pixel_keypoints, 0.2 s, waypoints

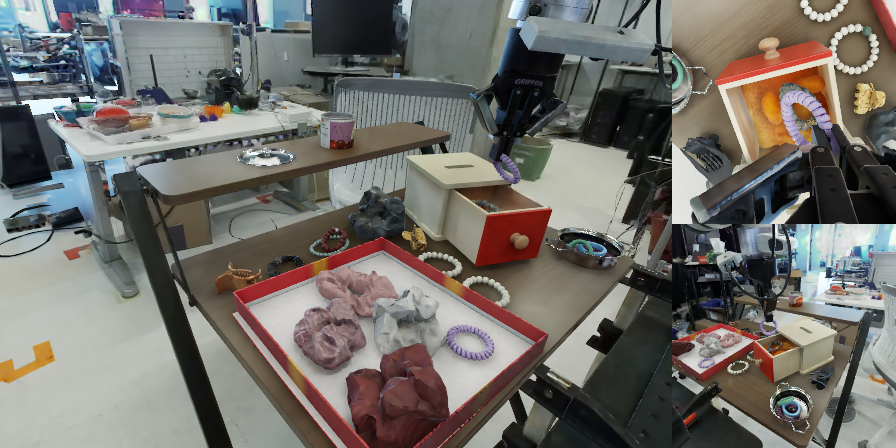R 242 -106 573, -10 85 52, -99 -5 -11, 8. Camera 336, 4 -89 -46

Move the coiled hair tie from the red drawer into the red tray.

R673286374651428387636427388
